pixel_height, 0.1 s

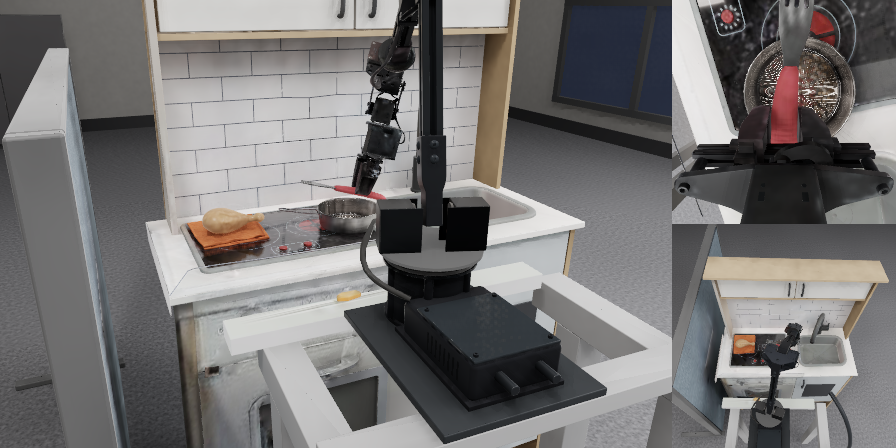R 41 258 840, -23 97 -11, -17 7 98, 22. Camera 391, 0 36 93, 100 0 0

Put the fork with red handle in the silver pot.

R353185133501488505478
